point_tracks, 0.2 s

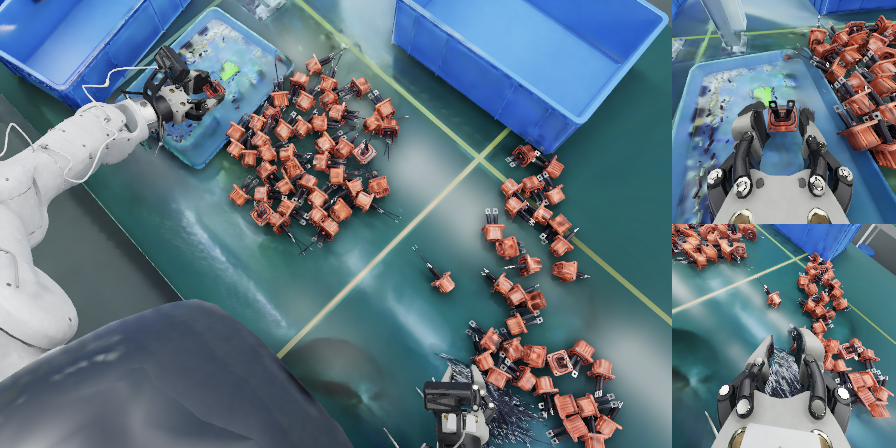R 209 243 882, 15 -75 65, 96 -4 -27, 30. L -262 -286 1134, 73 -47 51, 63 74 -22, 42. Camera 1040, 0 -29 -96
0: (462.4, 444.6, 0.804)
1: (446.8, 370.4, 0.889)
2: (477.6, 371.4, 0.875)
10: (162.6, 109.9, 1.074)
11: (221.3, 99.7, 1.127)
12: (204.4, 79.7, 1.141)

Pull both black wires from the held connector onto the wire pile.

0: (449.4, 438.9, 0.809)
1: (439.6, 365.6, 0.894)
2: (470.3, 368.6, 0.879)
10: (163.1, 109.2, 1.078)
11: (215.4, 91.6, 1.136)
12: (209.9, 85.3, 1.141)
